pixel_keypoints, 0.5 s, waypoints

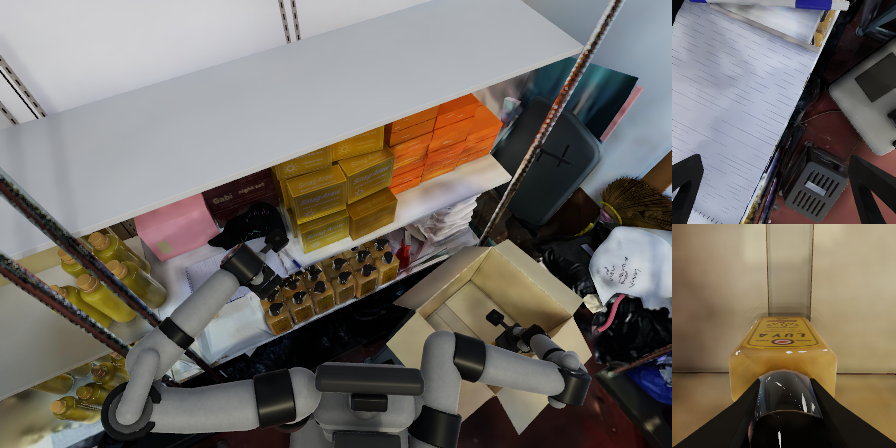R 564 409 1327, -10 42 90, 79 -52 33, 29. L -196 126 974, 1 28 96, 74 65 -20, 89. Camera 1441, 0 -54 -84

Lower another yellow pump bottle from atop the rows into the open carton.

R683670500656690495673667504 L412562500
